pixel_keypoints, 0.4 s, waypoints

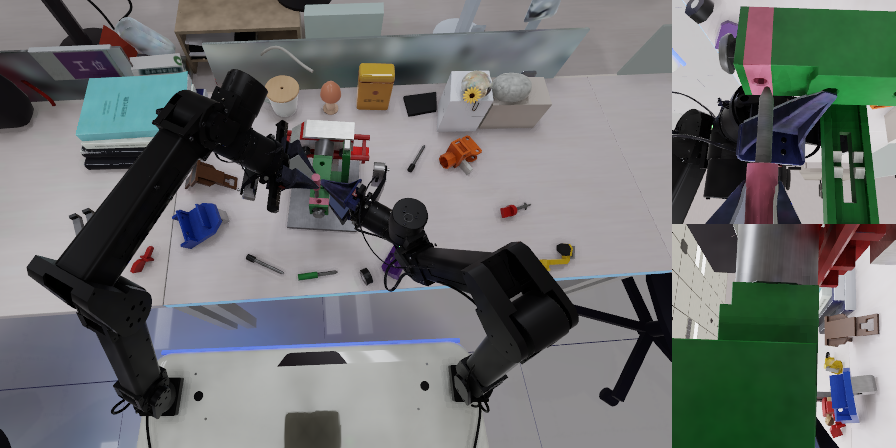R -21 -70 709, -84 -50 20, -1 39 92, 43. L -41 -76 620, 70 31 65, 4 -92 39, 15. Camera 793, 1 -39 -92

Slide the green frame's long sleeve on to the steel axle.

R540491501490444530490451474 L422398502480432494478447504
